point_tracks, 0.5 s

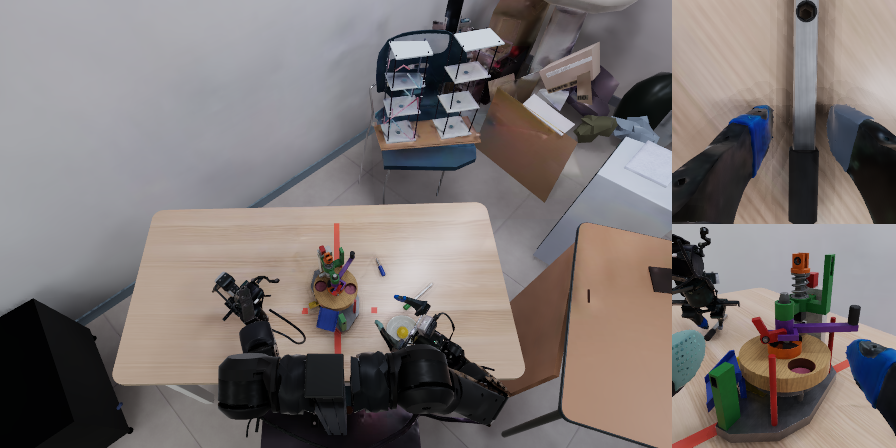R 137 230 1076, -80 -57 18, 59 -69 42, 83. L -303 239 1276, -36 23 91, 60 -69 41, 29. Camera 1224, -2 -52 -86
0: (425.5, 338.7, 1.054)
1: (376.9, 325.9, 1.055)
2: (397.9, 295.6, 1.098)
10: (245.8, 297.5, 1.168)
11: (245.1, 294.0, 1.286)
12: (234.4, 305.8, 1.266)

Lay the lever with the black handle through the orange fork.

0: (425.4, 338.7, 1.054)
1: (376.8, 326.0, 1.054)
2: (397.8, 295.5, 1.098)
10: (246.0, 297.2, 1.170)
11: (242.4, 297.1, 1.282)
12: (238.0, 302.0, 1.274)
